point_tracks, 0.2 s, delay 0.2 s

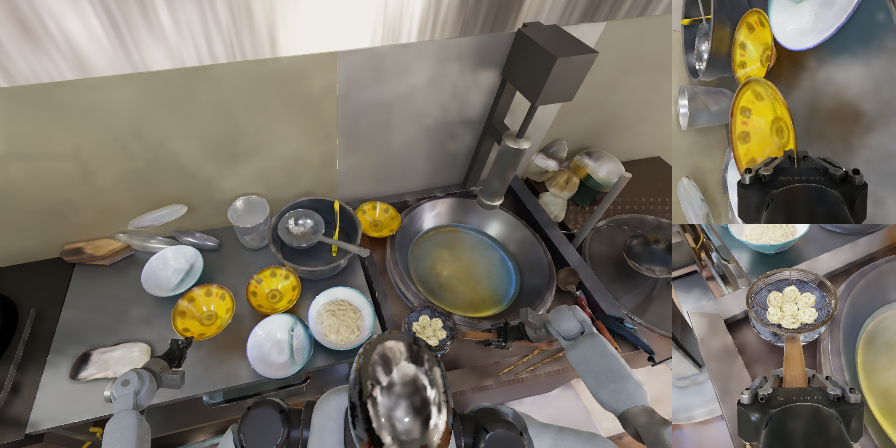R 480 387 1171, -54 38 75, 32 -73 60, 27. L -470 374 1139, 9 -13 99, -8 99 14, 4. Camera 1267, -1 -63 -77
0: (511.1, 333.7, 1.081)
1: (478.0, 345.5, 1.157)
2: (479.0, 332.4, 1.185)
10: (172.3, 356.6, 1.021)
11: (192.5, 341.5, 1.141)
12: (192.7, 334.5, 1.137)

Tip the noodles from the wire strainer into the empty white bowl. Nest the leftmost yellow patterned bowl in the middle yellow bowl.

0: (510.9, 333.3, 1.080)
1: (477.9, 341.2, 1.164)
2: (478.4, 335.7, 1.176)
10: (171.9, 355.7, 1.019)
11: (192.3, 339.6, 1.138)
12: (192.4, 333.9, 1.135)
